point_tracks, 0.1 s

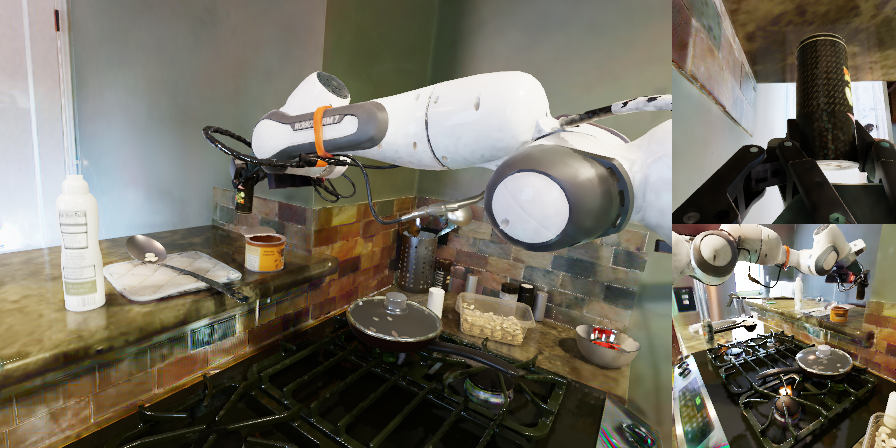R -213 -96 895, -61 43 66, -70 11 -71, 40. Camera 447, 8 -98 -21
0: (270.0, 153.9, 0.815)
1: (255.3, 182.1, 0.916)
2: (232.9, 182.9, 0.874)

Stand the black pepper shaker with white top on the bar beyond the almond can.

0: (268.2, 163.8, 0.824)
1: (247.3, 193.3, 0.909)
2: (239.9, 193.7, 0.895)
